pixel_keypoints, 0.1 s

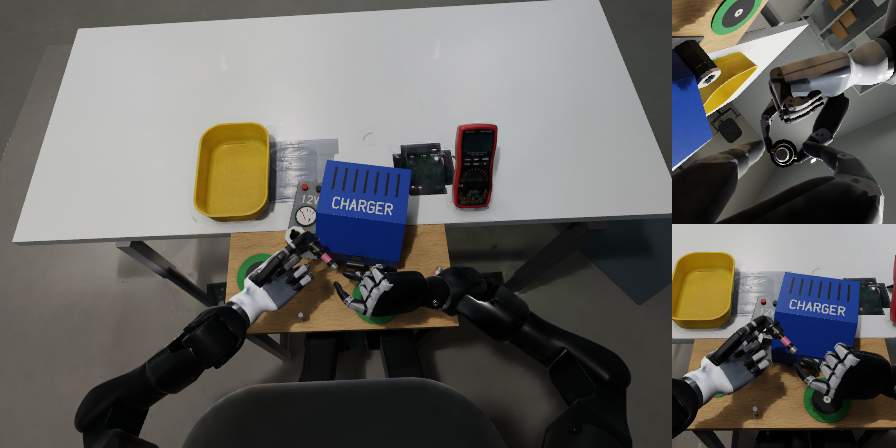R 10 93 696, -88 -32 35, -45 36 -82, 30, tips -6 86 169, -6 140 177, -16 96 119, -34 97 119, -51 98 109. L -52 21 699, 67 -70 -26, 22 -15 96, 29, tips -14 93 170, -15 146 177, 1 103 121, 22 107 121, 38 109 117. Camera 853, -5 -40 -91

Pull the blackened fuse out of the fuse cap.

R573623499511573496499591502t500500500i500500500 L426588500473515488466520512t500500500i500500500
